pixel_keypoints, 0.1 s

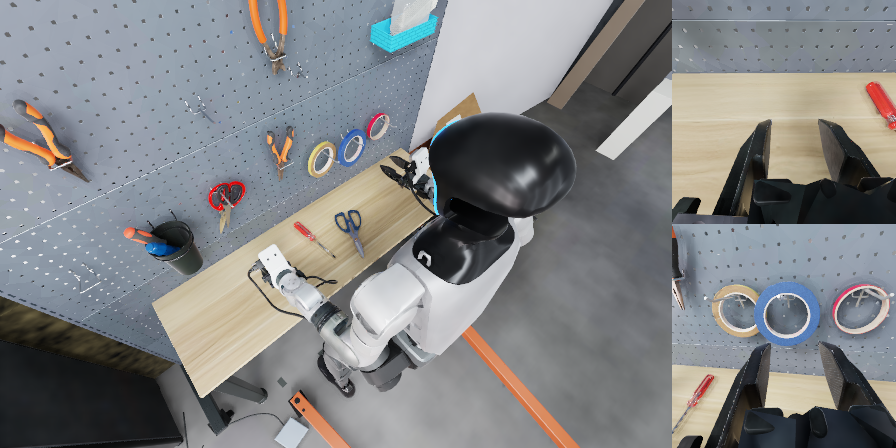R 147 -171 855, -75 -55 37, 67 -61 43, 42. L -179 108 828, -54 -25 81, 77 -53 35, 39. Camera 835, 0 -55 -83

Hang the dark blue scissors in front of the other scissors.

R593440496548418497563398500 L453585500443551498427567502
